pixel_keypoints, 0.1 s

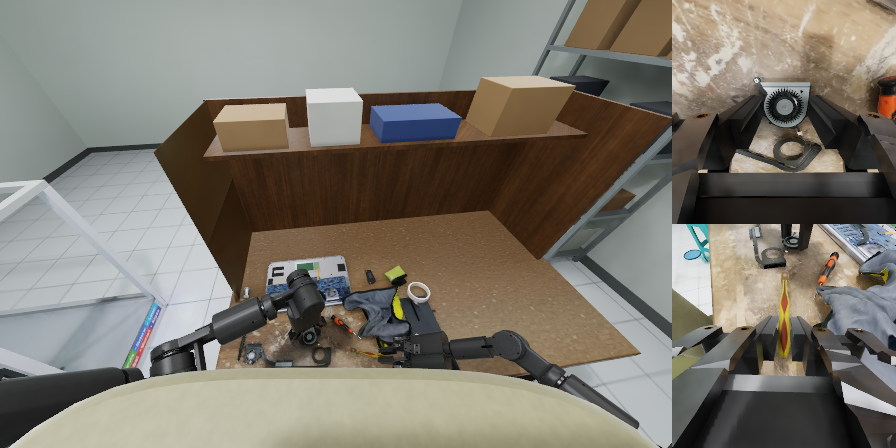R 151 415 718, -70 41 58, 21 -66 72, 13. L -92 384 787, 0 74 68, 90 -30 33, 49. Base. Camera 833, 0 -73 -68

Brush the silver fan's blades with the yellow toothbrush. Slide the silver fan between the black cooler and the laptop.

R582691499547702504548690495 L471643500482660498465672502
